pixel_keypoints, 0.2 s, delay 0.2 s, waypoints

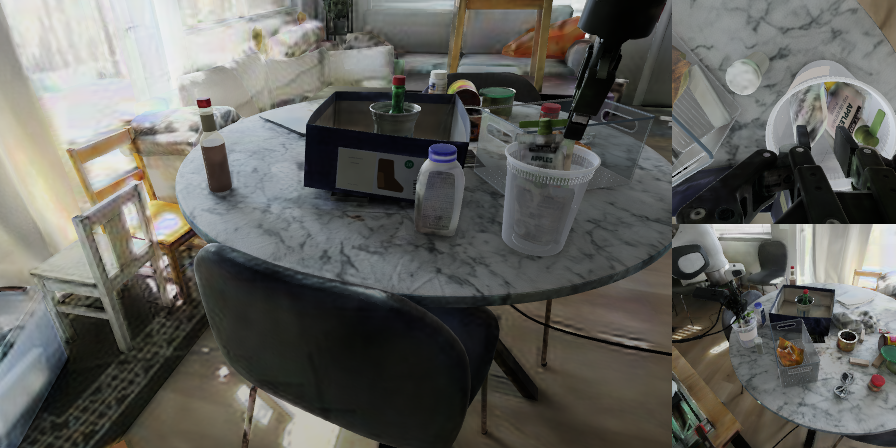R 310 -127 551, -1 78 62, -44 56 -70, 26. Camera 358, -3 -86 -51

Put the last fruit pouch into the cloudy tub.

R794135464752282474751302463
